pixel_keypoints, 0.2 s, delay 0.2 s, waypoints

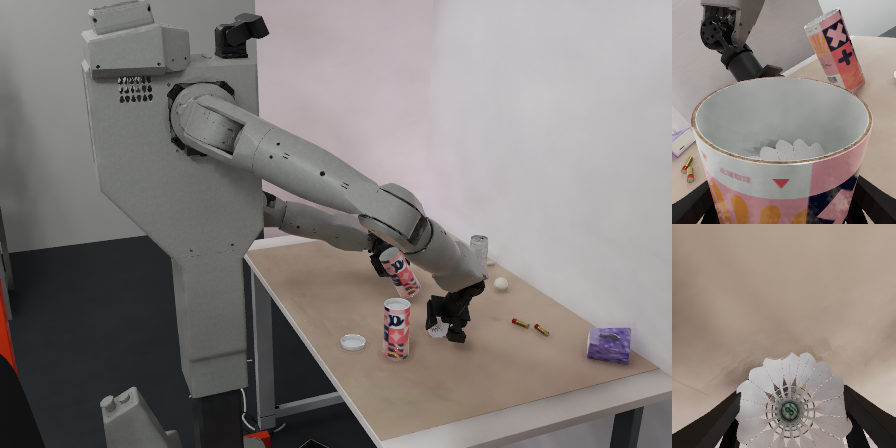R 279 281 1891, -28 67 69, -96 -17 -23, 58. L 183 131 2061, 25 38 -89, -85 52 -2, 67. Camera 941, 0 -94 -34

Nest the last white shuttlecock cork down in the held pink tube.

R617602499611645497587637501 L547542500549576500572556500
